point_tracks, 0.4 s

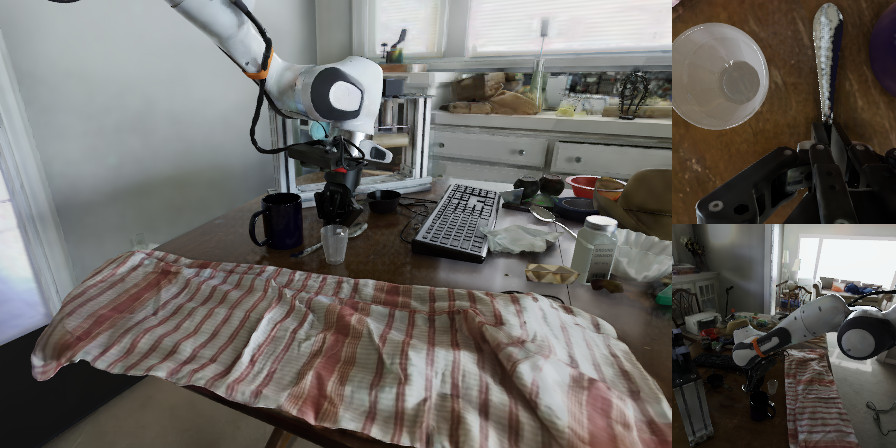R -12 28 796, -19 96 20, -63 -28 72, 6. Camera 343, -2 -92 -38
0: (341.5, 180.3, 0.772)
1: (334.1, 239.3, 0.787)
2: (326.3, 235.4, 0.806)

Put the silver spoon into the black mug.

0: (337.4, 169.9, 0.761)
1: (330.3, 229.6, 0.777)
2: (323.7, 227.0, 0.791)
